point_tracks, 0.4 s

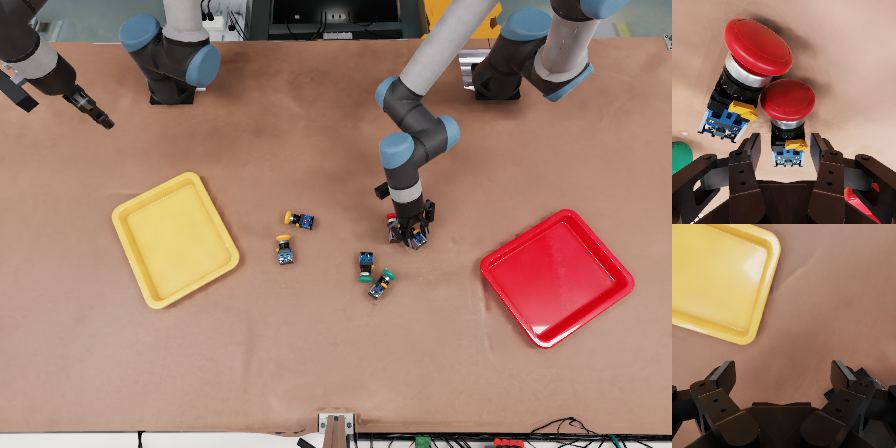R -532 -245 776, 3 29 96, -76 -61 21, 85. L 217 34 947, 30 71 64, 84 -51 16, 45. Camera 942, -1 -33 -94
0: (53.1, 75.9, 0.661)
1: (111.4, 126.7, 0.765)
2: (82.2, 100.9, 0.787)
10: (408.6, 203.6, 0.871)
11: (425.8, 230.5, 0.953)
12: (406.4, 242.8, 0.942)

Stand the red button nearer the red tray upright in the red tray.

0: (53.2, 76.0, 0.661)
1: (111.4, 126.7, 0.765)
2: (82.2, 100.9, 0.787)
10: (409.7, 205.6, 0.877)
11: (420.2, 236.3, 0.955)
12: (414.2, 240.1, 0.952)
